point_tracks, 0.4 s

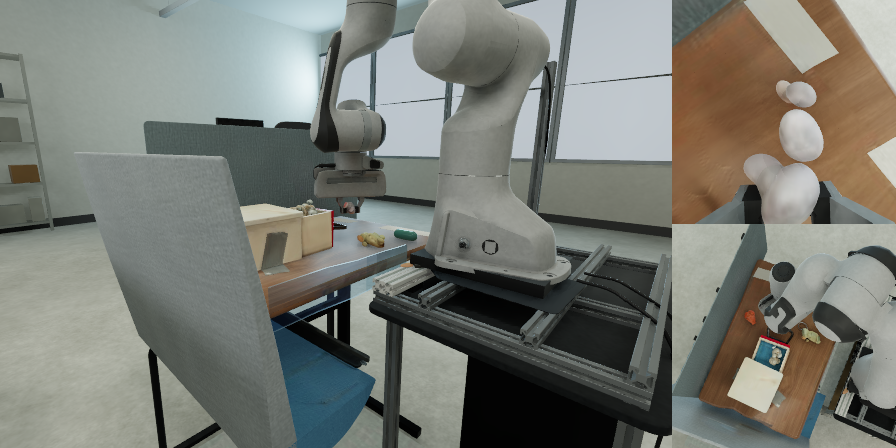R 40 -42 969, 0 98 21, 97 -5 23, 26. Camera 229, 0 -98 -22
0: (350.6, 166.0, 0.944)
1: (342.4, 209.5, 0.964)
2: (358.0, 208.8, 0.975)

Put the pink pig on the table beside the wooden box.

0: (350.8, 165.2, 0.943)
1: (343.0, 208.7, 0.964)
2: (357.8, 208.1, 0.974)
